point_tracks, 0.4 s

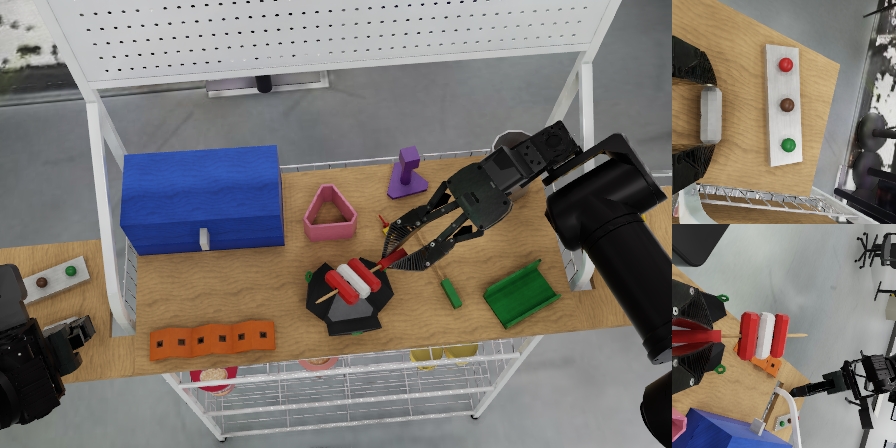R 76 45 938, -78 58 25, -55 -82 19, 11. L -396 153 1021, -20 -8 98, 93 -34 17, 49. Camera 1100, 0 -43 -90
0: (468.2, 205.0, 0.908)
1: (400.0, 267.5, 0.935)
2: (386.9, 248.1, 0.941)
10: (45.0, 351.6, 0.904)
11: (85.0, 321.7, 1.027)
12: (37.8, 339.2, 1.016)

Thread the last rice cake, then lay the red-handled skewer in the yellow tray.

0: (468.0, 205.0, 0.908)
1: (397.5, 264.1, 0.936)
2: (389.1, 251.6, 0.940)
10: (60.6, 343.4, 0.856)
11: (105.7, 320.4, 0.978)
12: (62.7, 329.1, 0.972)
